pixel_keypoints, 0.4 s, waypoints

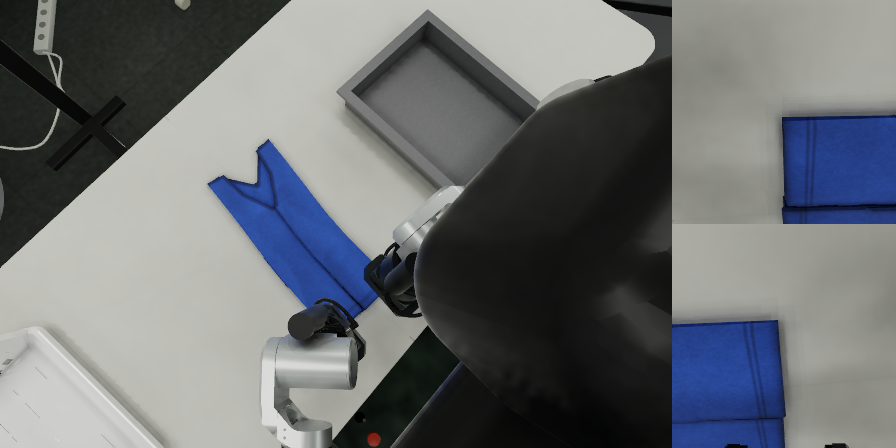R 91 133 841, -19 39 90, 66 73 -18, 32. L 13 196 825, 20 6 98, -66 -73 17, 35. Camera 922, 0 -24 -97

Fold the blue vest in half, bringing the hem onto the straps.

R567569556539583548556609551 L493672555494637548516672547
